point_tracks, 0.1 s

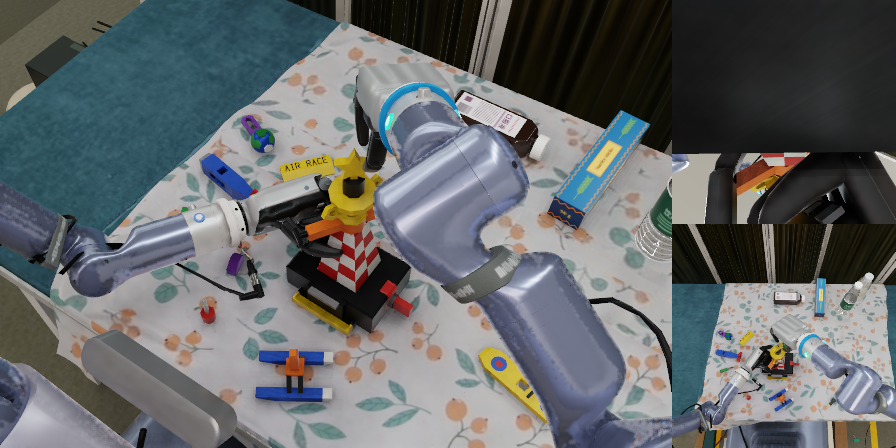R 31 -74 724, -46 55 70, -9 -81 57, 25, tips -36 71 128, -36 118 135, -33 84 80, -50 84 71, -68 90 65. L 17 17 862, 79 31 -53, 57 -68 45, 41, tips 47 60 130, 50 122 137, 39 83 80, 54 84 68, 70 91 59. Camera 822, 0 -57 -82
0: (429.8, 73.1, 0.639)
1: (368.6, 169.9, 0.711)
2: (363.7, 137.3, 0.737)
3: (-0.036, 0.071, 0.128)
4: (-0.036, 0.118, 0.135)
5: (-0.033, 0.084, 0.080)
6: (-0.050, 0.084, 0.071)
7: (-0.068, 0.090, 0.065)
10: (277.9, 209.3, 0.926)
11: (362.9, 221.3, 0.876)
12: (335.3, 255.1, 0.848)
13: (0.047, 0.060, 0.130)
14: (0.050, 0.122, 0.137)
15: (0.039, 0.083, 0.080)
16: (0.054, 0.084, 0.068)
17: (0.070, 0.091, 0.059)

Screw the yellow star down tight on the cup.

0: (435.9, 75.9, 0.642)
1: (368.8, 172.2, 0.709)
2: (364.0, 134.2, 0.739)
3: (-0.036, 0.072, 0.128)
4: (-0.036, 0.118, 0.134)
10: (277.1, 208.5, 0.928)
11: (353.3, 231.2, 0.868)
12: (344.3, 242.4, 0.859)
